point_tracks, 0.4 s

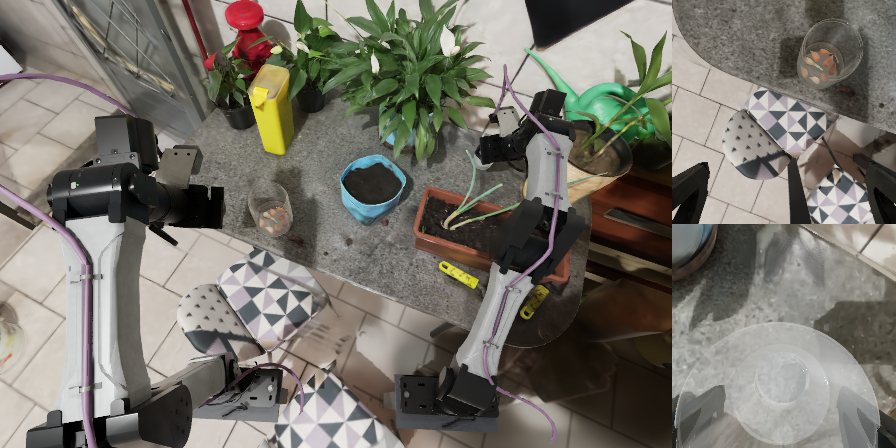R 412 -194 894, -7 -9 99, 99 -15 6, 66. L -251 -28 602, 2 2 100, 100 4 -2, 90. Camera 832, 1 -46 -89
0: (519.1, 144.4, 0.775)
1: (475.8, 153.1, 0.891)
2: (507.0, 148.7, 0.896)
10: (158.9, 203.0, 0.482)
11: (226.0, 209.8, 0.601)
12: (165.1, 207.1, 0.603)

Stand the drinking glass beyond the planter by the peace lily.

0: (510.3, 155.4, 0.821)
1: (470.4, 163.4, 0.937)
2: (497.7, 159.6, 0.944)
